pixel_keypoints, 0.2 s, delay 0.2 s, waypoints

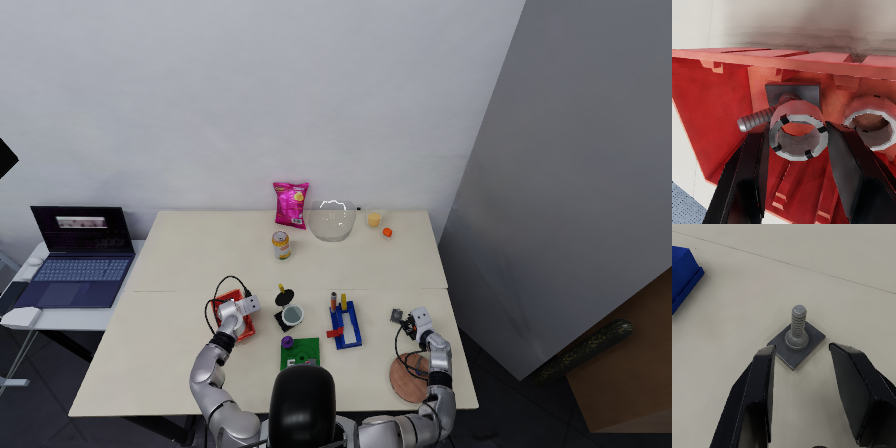R 231 313 1096, -40 -25 88, 89 -32 32, 34. L -343 302 1106, -20 31 93, 41 89 -21, 34. Camera 1089, 2 -65 -76

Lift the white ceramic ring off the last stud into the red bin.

R588666518558642514573631517 L394631498401649497394620500
